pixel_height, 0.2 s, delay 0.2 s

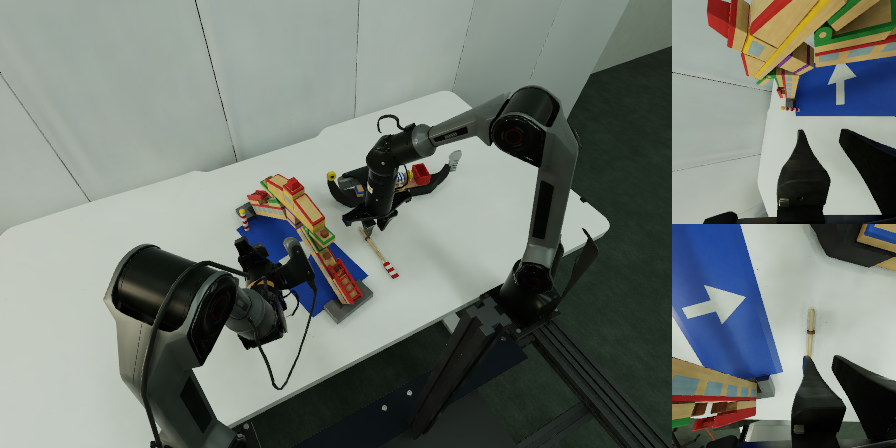R 89 729 583, -3 100 2, 88 2 47, 30. L -146 674 458, -17 49 85, 41 83 -39, 45. Camera 804, 0 78 63, 100 0 0

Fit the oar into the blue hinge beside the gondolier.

R375230069501497498501 L264265118495501502499
